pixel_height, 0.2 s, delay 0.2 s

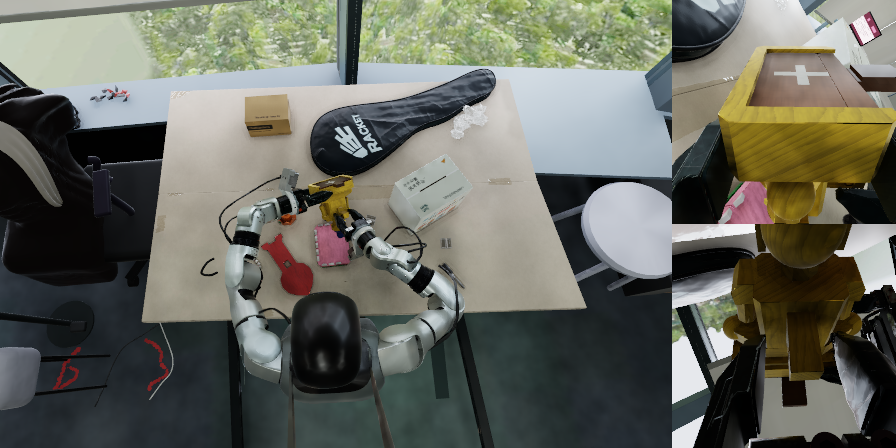R 17 917 351, -50 38 78, -86 -28 -42, 39. L -38 901 408, 86 27 43, 47 -75 -47, 62. Camera 1039, 0 94 33, 100 0 0

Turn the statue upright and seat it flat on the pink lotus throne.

R343214123500499500461 L323192138500500500459
